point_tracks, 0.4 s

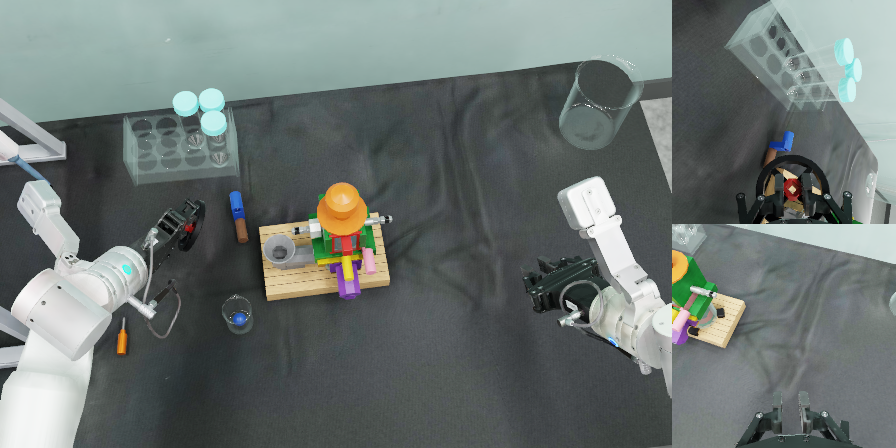R 240 55 986, -33 -25 91, 88 -42 21, 16. L -198 2 1072, 31 -36 88, 51 -72 -47, 16. Camera 1083, 0 -44 -90
0: (602.5, 305.4, 0.877)
1: (526.5, 277.1, 0.982)
2: (551.8, 264.0, 0.989)
10: (133.3, 262.7, 0.966)
11: (187.9, 215.1, 1.064)
12: (175.8, 235.5, 1.081)

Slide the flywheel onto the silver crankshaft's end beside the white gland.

0: (602.5, 305.4, 0.876)
1: (526.7, 277.1, 0.982)
2: (551.7, 264.1, 0.989)
10: (156.7, 266.3, 0.956)
11: (208.9, 225.8, 1.059)
12: (205.8, 239.5, 1.067)
